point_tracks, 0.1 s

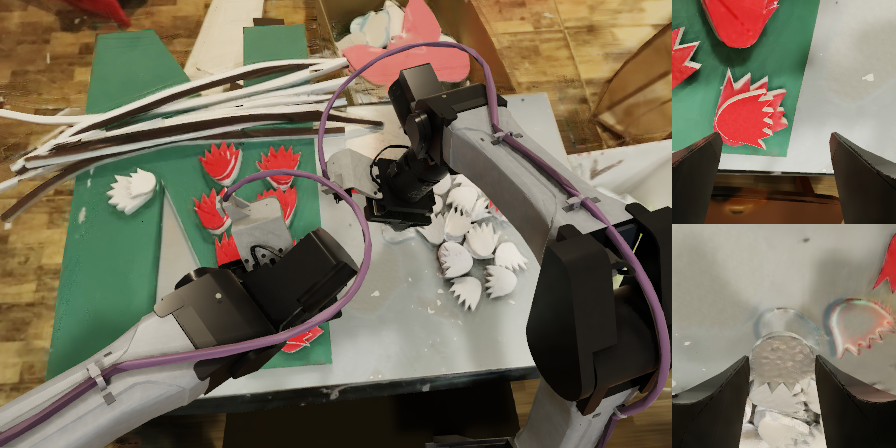R 91 -15 701, -38 41 83, -10 -91 40, 42. L -52 103 601, 4 -12 99, 95 -30 -7, 69. Camera 700, 0 -37 -93
0: (439.0, 175.5, 0.602)
1: (397.9, 232.6, 0.689)
2: (391.8, 196.4, 0.714)
10: (283.2, 334.6, 0.481)
11: (329.1, 292.4, 0.597)
12: (265.3, 311.9, 0.604)

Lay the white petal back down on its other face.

0: (453.8, 173.0, 0.574)
1: (391.0, 224.1, 0.653)
2: (390.5, 188.1, 0.677)
10: (256.4, 319.0, 0.470)
11: (323.8, 285.0, 0.577)
12: (262.2, 307.8, 0.596)
